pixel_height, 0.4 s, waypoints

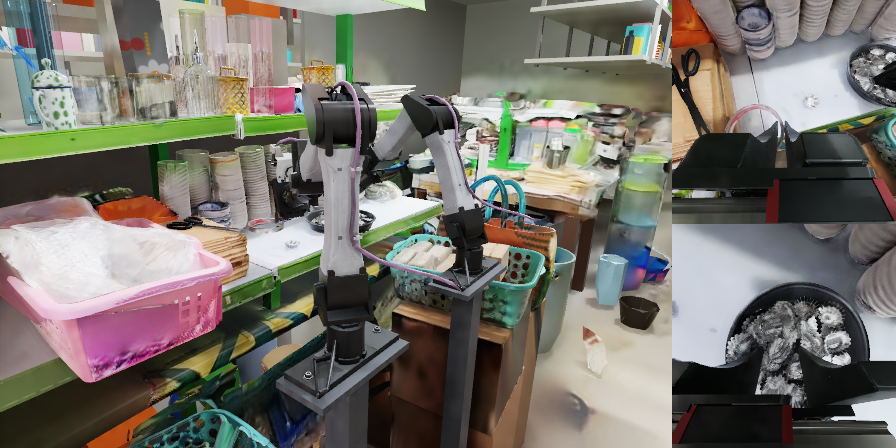R -2 395 1353, -70 67 26, 30 -6 95, 57. L -142 311 1063, -52 40 76, 82 0 57, 10. Camera 434, 0 29 96, 100 0 0

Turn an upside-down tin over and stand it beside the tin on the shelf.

R336218038500500500499 L254202172507484501493
